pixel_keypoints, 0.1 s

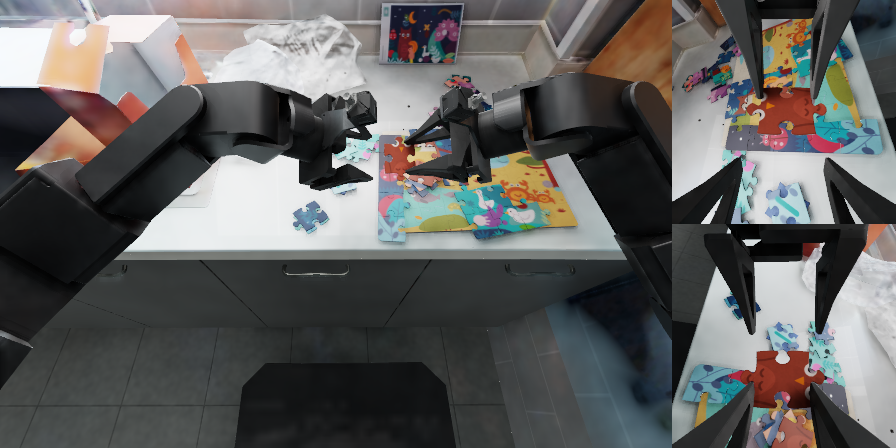R 111 -98 424, -77 11 62, 0 -98 18, 42. L 40 -98 434, 78 10 61, 1 99 -17, 62. Base. Camera 430, 0 -50 -87

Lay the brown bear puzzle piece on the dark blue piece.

R673355498579424500577367498 L457365500529442500527359502 B500500500
